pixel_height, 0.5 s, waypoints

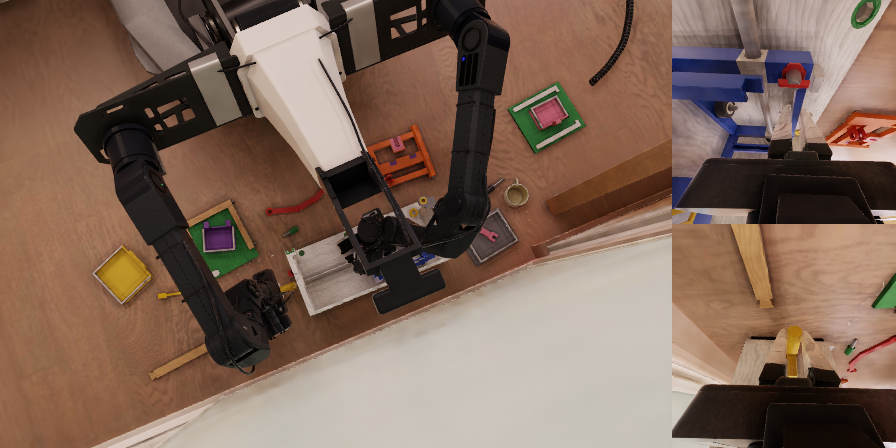R -132 1445 48, 23 97 9, -37 1 93, 18. L 122 1450 190, 24 97 8, -38 1 92, 8. Camera 1494, 0 99 15, 100 0 0

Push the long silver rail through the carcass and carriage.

R285288049501500500487 L384232043500500500492
